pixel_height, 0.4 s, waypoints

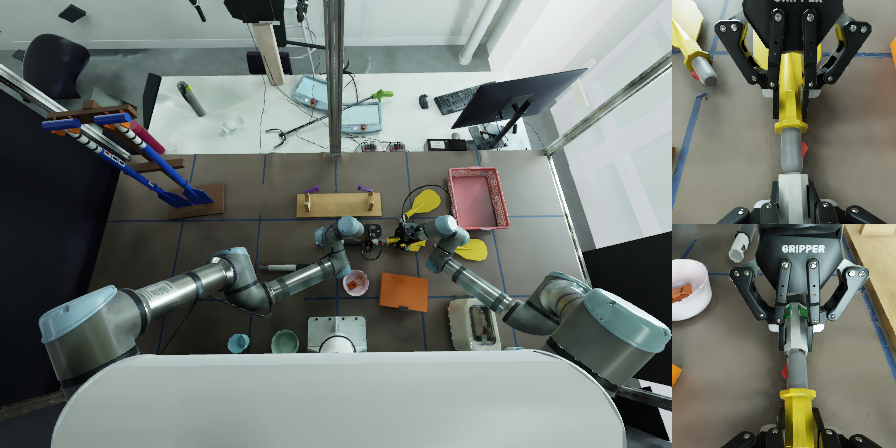R 271 1243 323, -55 83 -1, -1 0 100, 26. L 176 1247 320, 45 89 0, 3 -1 -100, 29. Camera 1276, -1 95 32, 100 1 0

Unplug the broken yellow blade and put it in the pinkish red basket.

R396241032500501499474 L373242028500500500471
